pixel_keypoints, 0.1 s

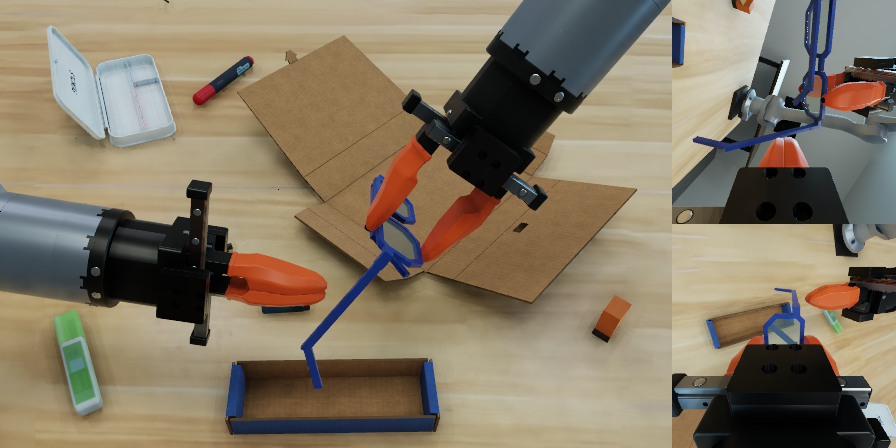R 47 6 417, -55 73 39, -83 -51 -21, 37. L -18 43 405, 99 16 3, 15 -88 -45, 0. Camera 521, -1 -69 -72

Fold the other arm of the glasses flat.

R685299499580523490556501509 L288571467474594467470632467
